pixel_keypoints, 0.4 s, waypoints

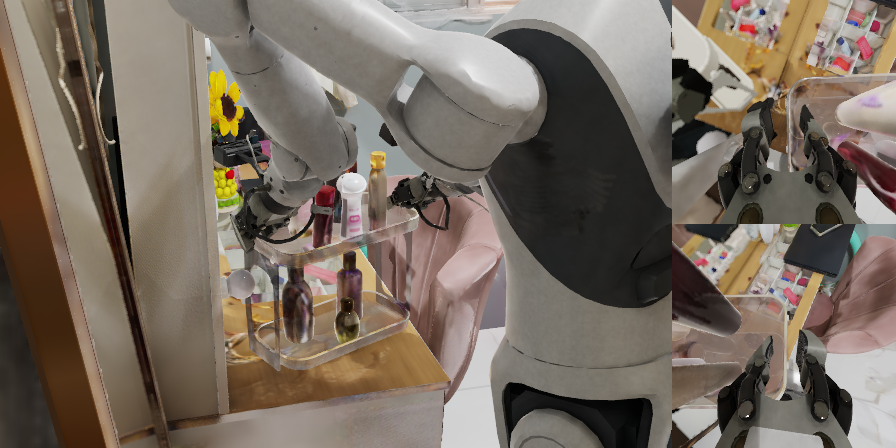R 106 -39 1469, -51 25 82, 79 -23 57, 32. L -130 16 1327, -41 48 78, 79 -23 56, 32. Camera 753, 0 -92 -39

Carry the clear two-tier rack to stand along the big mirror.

R602440501550475502570466500 L447463503432516501407526503
